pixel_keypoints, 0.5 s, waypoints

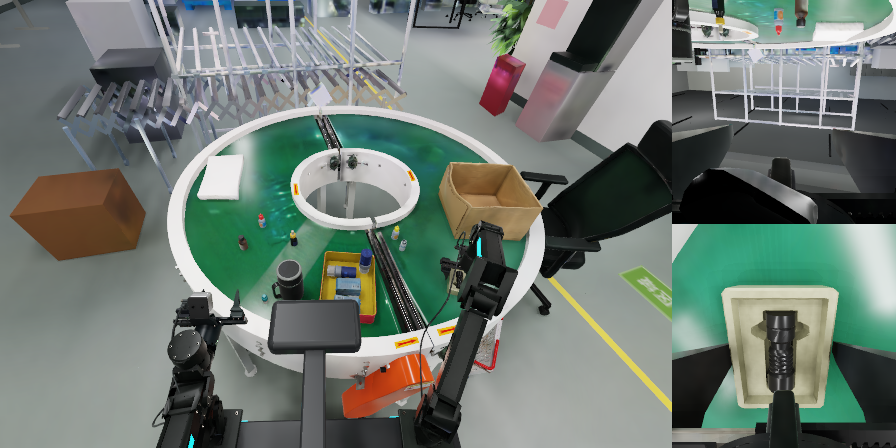R 430 197 1007, -3 70 72, -96 -22 17, 83. L -301 181 744, -3 -68 74, -100 0 -3, 83. Camera 870, 3 -69 -72

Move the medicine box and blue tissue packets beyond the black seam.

R637544474640583475606570477 L370672500362605500406604500
